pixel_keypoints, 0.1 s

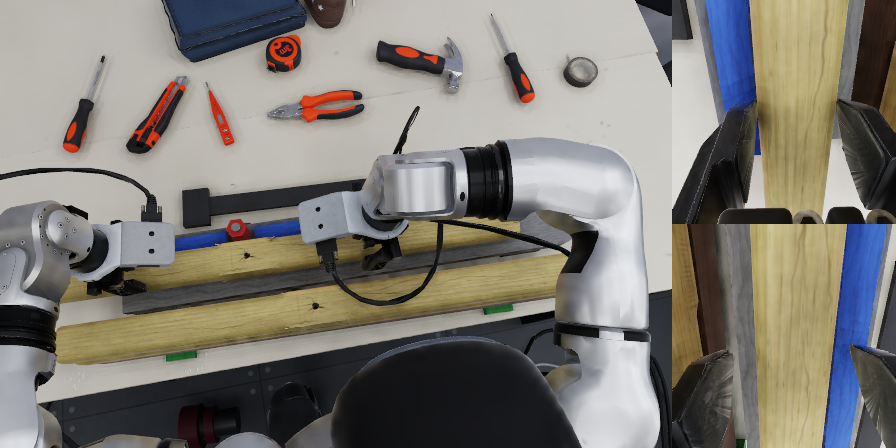R 36 21 603, -16 34 93, -19 -93 31, 65. L -252 60 595, 16 30 94, 15 94 -32, 43. Camera 682, 0 -30 -95

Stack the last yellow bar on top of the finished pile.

R527476503514575502502479504 L210545492278588507278566483
